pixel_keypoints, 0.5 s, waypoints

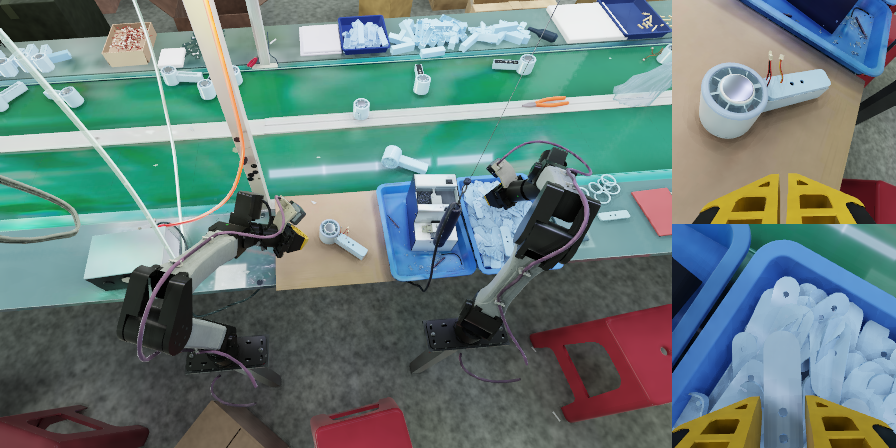R 461 -87 1050, -34 2 94, 79 -53 30, 17. L -86 39 943, 80 10 59, 46 53 -71, 0. Camera 962, -2 -48 -88

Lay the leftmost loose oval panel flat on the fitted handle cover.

R686504284648506318656501312 L427517500470525500467519500
